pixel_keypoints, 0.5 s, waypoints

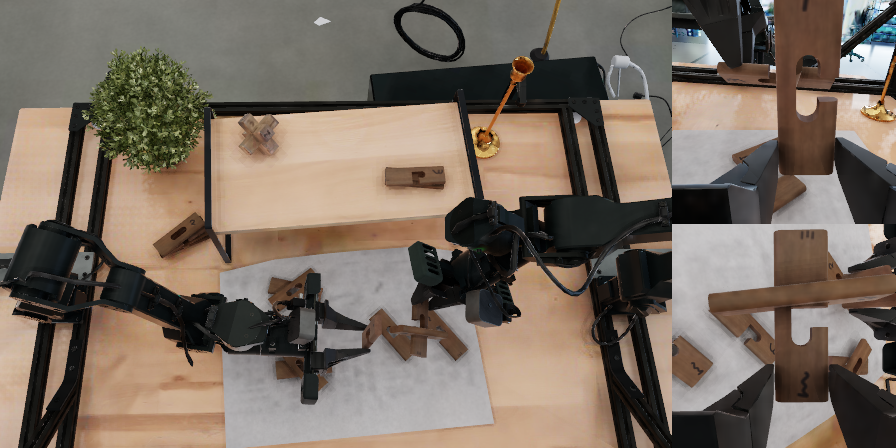R 130 111 807, -60 53 61, -80 -31 -52, 28. L 37 168 810, 99 6 11, -1 90 -43, 28. Camera 926, 1 -35 -94

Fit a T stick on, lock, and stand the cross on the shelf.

R651554500593617491584611509 L450668499533679502532658485
